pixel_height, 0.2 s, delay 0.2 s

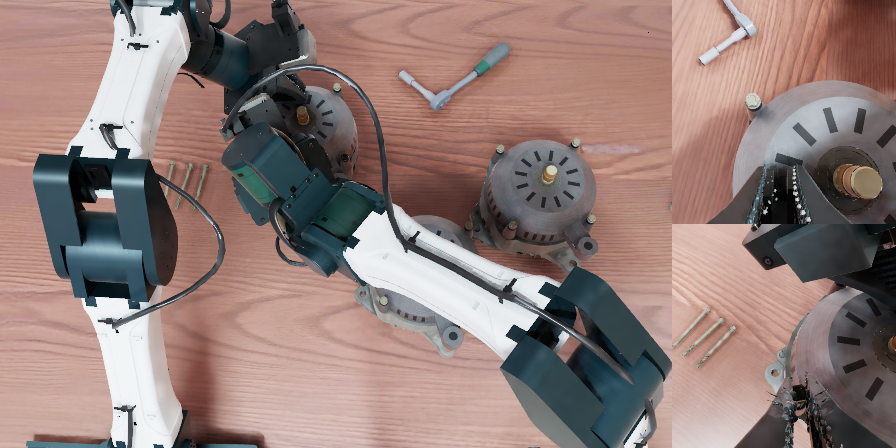R -134 757 374, -36 63 69, 87 -3 48, 8. L -102 766 467, 66 75 4, 6 0 -100, 6. Camera 921, -6 93 35, 100 7 0

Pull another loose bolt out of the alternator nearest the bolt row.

R258130229505500506495 L296106125493500504499
